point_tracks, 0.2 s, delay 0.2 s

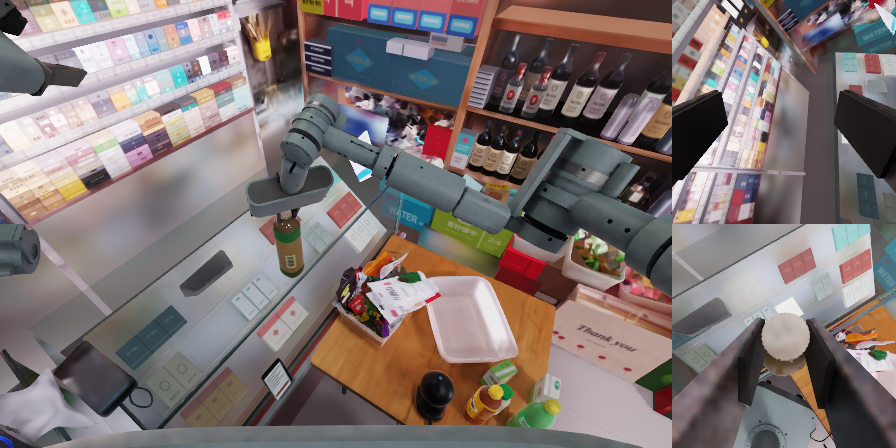R -117 -26 735, -22 25 94, 92 -27 28, 30. L -422 -250 464, -3 -31 95, 71 67 24, 88. Base. Camera 1125, 0 -71 -70
0: (288.9, 194.9, 0.621)
1: (274.2, 215.5, 0.727)
2: (295.4, 209.9, 0.742)
10: (-47.0, 29.4, 0.350)
11: (78.3, 80.5, 0.476)
12: (9.8, 21.3, 0.451)
base: (0.000, 0.000, 0.000)

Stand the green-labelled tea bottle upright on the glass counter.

0: (240.6, 216.3, 0.607)
1: (233.1, 233.5, 0.712)
2: (241.5, 229.7, 0.720)
10: (-47.1, 29.4, 0.350)
11: (78.2, 80.5, 0.476)
12: (9.6, 21.4, 0.451)
base: (0.000, 0.000, 0.003)
